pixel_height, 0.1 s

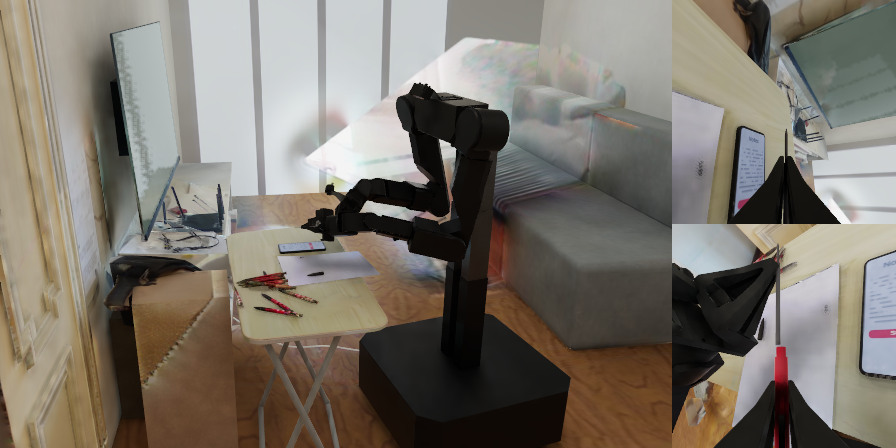R 5 699 1915, -51 49 -71, -35 64 69, 9. L -100 687 1854, -86 24 44, -3 -90 44, 3. Camera 803, 0 34 94, 100 0 0

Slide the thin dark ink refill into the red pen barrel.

R336225104501500499491 L306227114501500500497
